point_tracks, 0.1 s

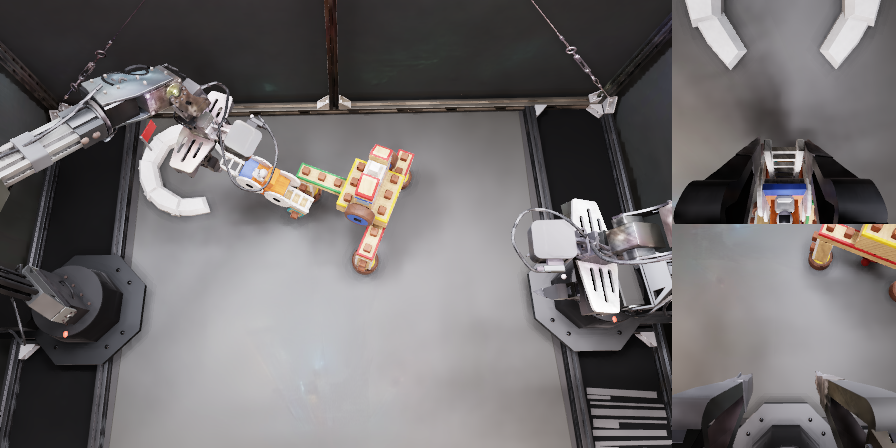R 294 71 701, -41 30 86, -2 -95 33, 50. L -206 -118 872, 18 37 91, 39 -88 28, 31. Camera 925, -1 -31 -95
0: (612.0, 251.5, 0.598)
1: (541.2, 296.5, 0.689)
2: (533.7, 249.3, 0.712)
10: (193.2, 122.0, 0.762)
11: (229.1, 147.3, 0.879)
12: (216.3, 171.1, 0.865)

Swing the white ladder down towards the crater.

0: (605.8, 252.2, 0.602)
1: (538.2, 297.8, 0.694)
2: (530.6, 250.3, 0.718)
10: (184.8, 127.7, 0.797)
11: (224.4, 154.4, 0.909)
12: (213.0, 175.3, 0.896)
